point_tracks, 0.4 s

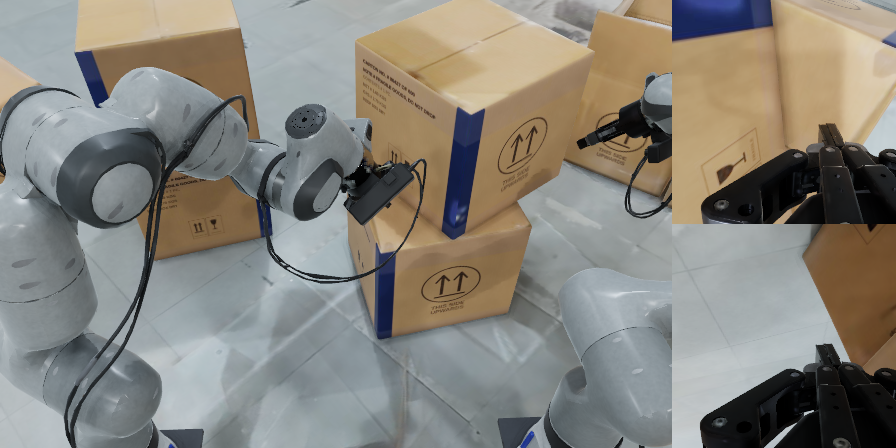R 574 -188 1425, -53 27 80, -75 28 -60, 0. L 98 -45 1232, 43 34 84, -73 68 10, 0. Camera 1253, -4 -70 -71
0: (630.8, 122.1, 1.329)
1: (585.5, 142.3, 1.431)
2: (581.1, 144.0, 1.419)
10: (361.6, 177.4, 1.132)
11: (381.3, 204.8, 1.233)
12: (388.6, 198.0, 1.231)

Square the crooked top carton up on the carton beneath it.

0: (615.9, 105.8, 1.347)
1: (567.3, 127.3, 1.437)
2: (564.2, 128.9, 1.423)
10: (375.1, 180.3, 1.139)
11: (393.4, 206.2, 1.242)
12: (400.6, 199.3, 1.240)
